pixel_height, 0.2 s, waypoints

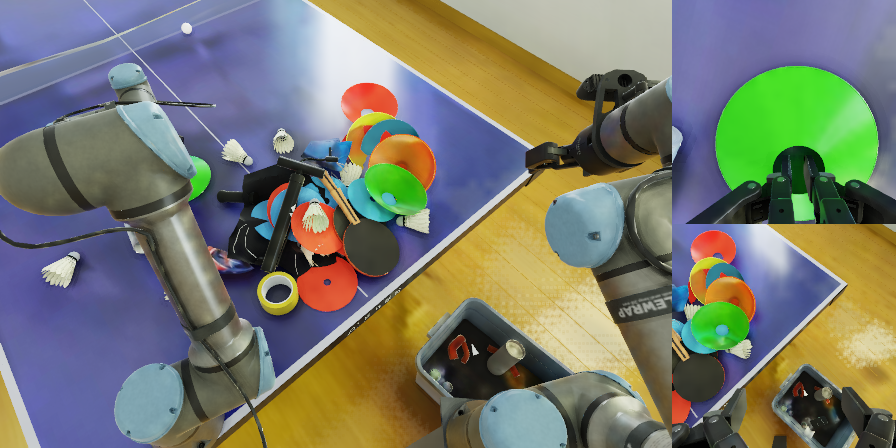R 382 520 459, 3 88 47, 100 0 -7, 88. L -468 873 769, 0 100 -1, 49 0 87, 16. Camera 922, 0 83 55, 100 0 0

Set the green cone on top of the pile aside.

L174171044500500500484
